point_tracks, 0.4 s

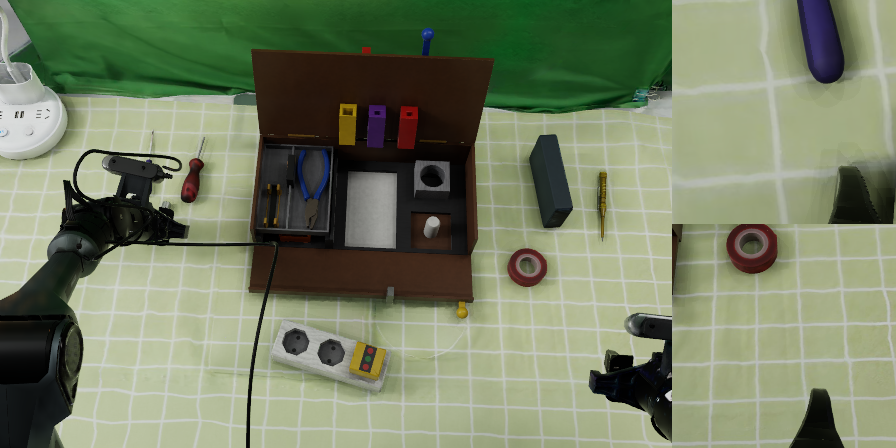R 354 163 863, 3 -17 98, 100 6 -2, 47. L -278 -2 1118, 9 0 100, 98 18 -9, 36. Camera 1027, 0 -42 -91
0: (678.3, 403.7, 0.744)
1: (605.8, 360.0, 0.863)
2: (663.0, 363.5, 0.862)
10: (125.8, 221.8, 0.999)
11: (172.7, 225.8, 1.116)
12: (137.8, 219.1, 1.121)

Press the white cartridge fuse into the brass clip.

0: (678.3, 403.7, 0.744)
1: (605.4, 359.9, 0.863)
2: (663.5, 363.5, 0.862)
10: (128.6, 220.4, 0.999)
11: (165.1, 222.1, 1.117)
12: (150.8, 219.3, 1.119)
